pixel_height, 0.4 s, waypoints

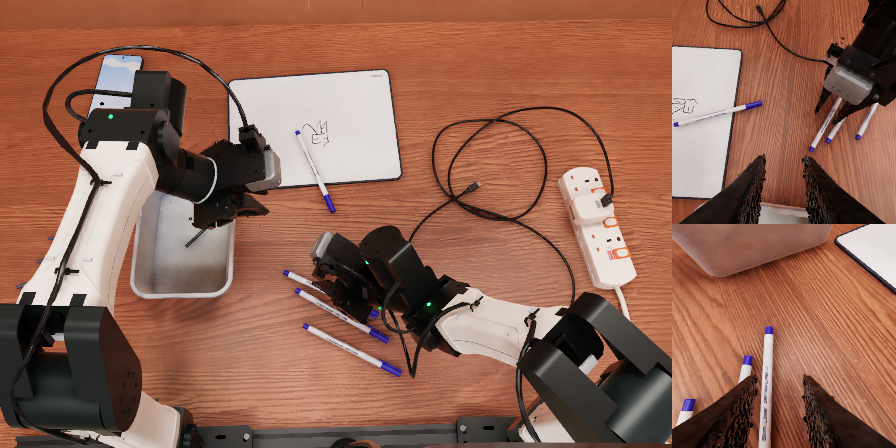R -19 858 241, -69 65 33, 43 0 90, 28. L -104 725 309, 64 77 5, 10 -1 -100, 23. Camera 905, 0 93 35, 100 0 0

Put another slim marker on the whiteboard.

R328286037498499498501 L261201180500500500501
